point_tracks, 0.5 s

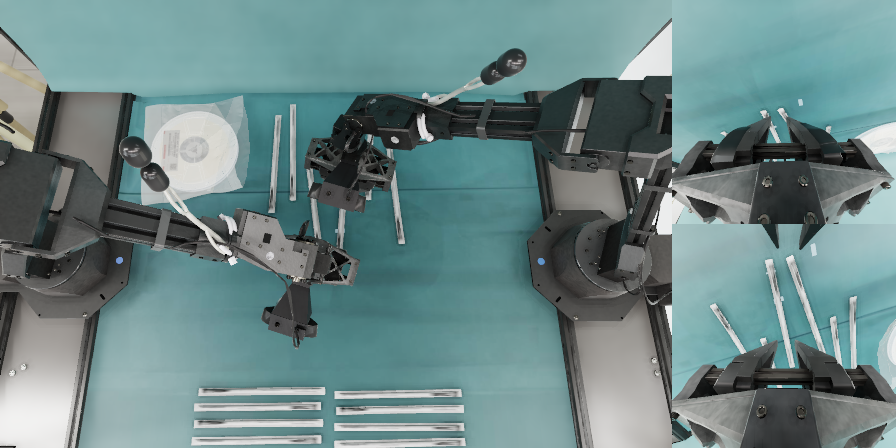R 17 -69 793, -10 44 89, -96 -28 3, 26. L -29 64 767, 6 8 100, -95 -29 8, 25. Camera 796, -1 -29 -96
0: (353.8, 149.5, 0.686)
1: (356.7, 190.6, 0.792)
2: (333.5, 184.0, 0.794)
10: (312.5, 259.6, 0.647)
11: (308.2, 255.4, 0.768)
12: (331.8, 262.8, 0.765)

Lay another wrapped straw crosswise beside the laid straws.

0: (350.1, 133.9, 0.706)
1: (357.7, 176.7, 0.811)
2: (334.1, 173.2, 0.813)
10: (331.1, 240.5, 0.654)
11: (322.0, 241.7, 0.774)
12: (346.9, 245.3, 0.772)
